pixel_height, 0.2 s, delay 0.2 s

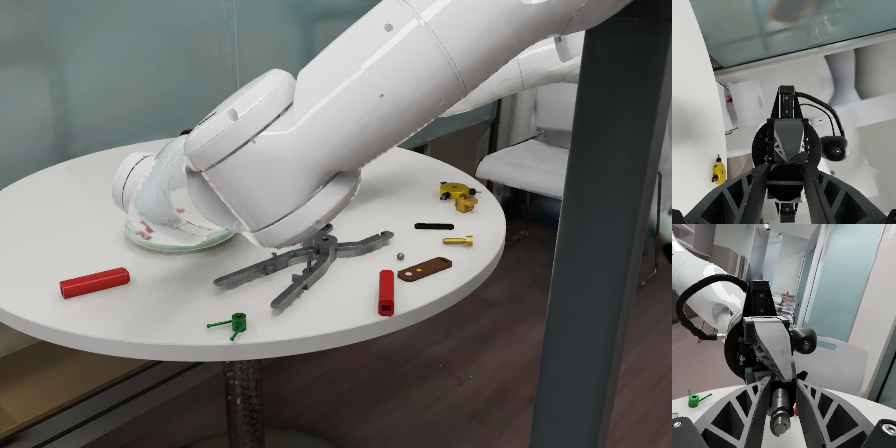R -63 277 1008, -69 1 -73, -71 -22 67, 21. L -73 282 996, 48 -7 87, 15 -98 -16, 21. Camera 465, 0 39 92, 100 0 0

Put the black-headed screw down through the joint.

R291126188500500500513 L284131184500500501479
